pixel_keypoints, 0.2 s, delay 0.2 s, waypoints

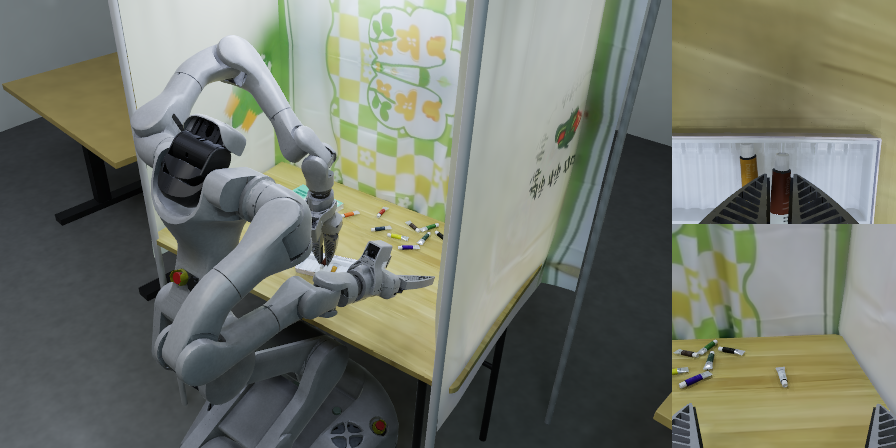R 182 113 1728, 61 -9 79, 76 37 -54, 119. L -32 100 1966, 4 76 65, -94 -19 27, 14. Camera 1235, 0 -83 -56

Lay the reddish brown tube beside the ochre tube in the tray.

R546579500552552499595584501 L487507502485553502493556503
